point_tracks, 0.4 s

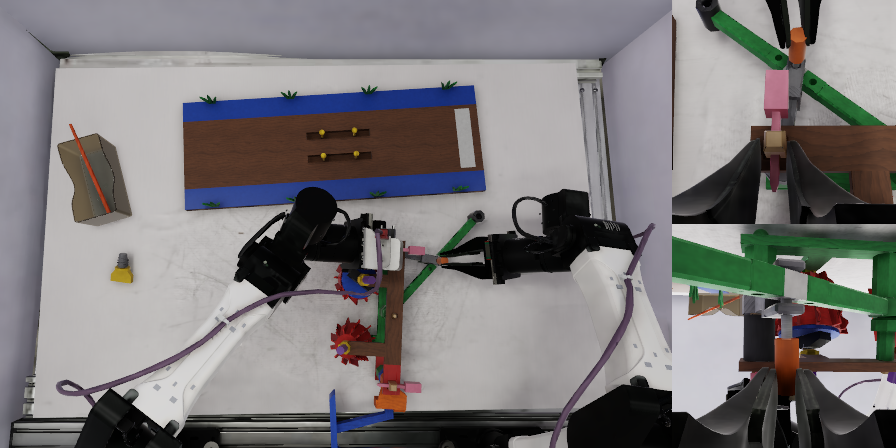R 200 63 735, -72 12 69, 7 99 -10, 12. L 96 40 699, 94 8 33, -5 99 -10, 12. Camera 841, 1 -13 -99
0: (520.9, 255.4, 0.652)
1: (449.9, 251.0, 0.737)
2: (451.7, 269.6, 0.733)
10: (324.8, 243.9, 0.660)
11: (393.4, 258.0, 0.698)
12: (394.0, 238.8, 0.701)

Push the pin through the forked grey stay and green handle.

0: (514.4, 255.7, 0.675)
1: (447.5, 257.2, 0.761)
2: (448.8, 268.3, 0.758)
10: (324.0, 244.7, 0.663)
11: (392.1, 255.2, 0.702)
12: (392.4, 243.2, 0.705)
